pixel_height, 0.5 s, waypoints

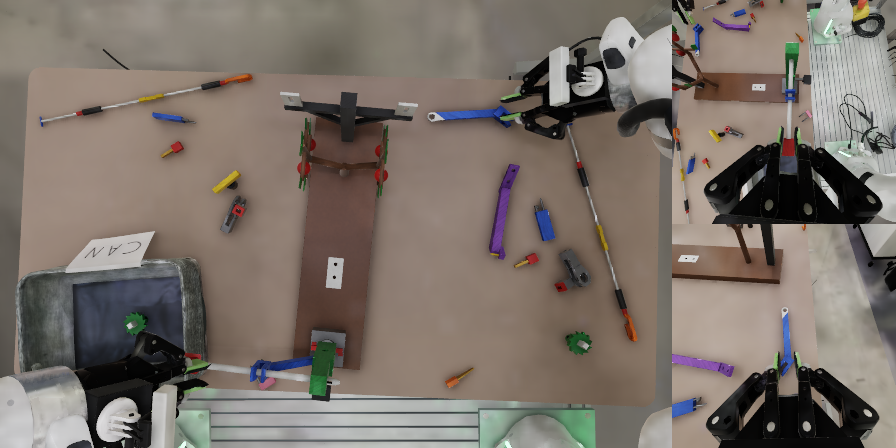R 288 797 221, -67 74 1, -6 -6 100, 28. L -201 603 -187, 50 86 -6, -10 -1 -100, 21. Camera 852, -2 100 2, 100 2 0

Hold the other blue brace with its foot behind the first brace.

R487112021499501501501 L195375249500500500501
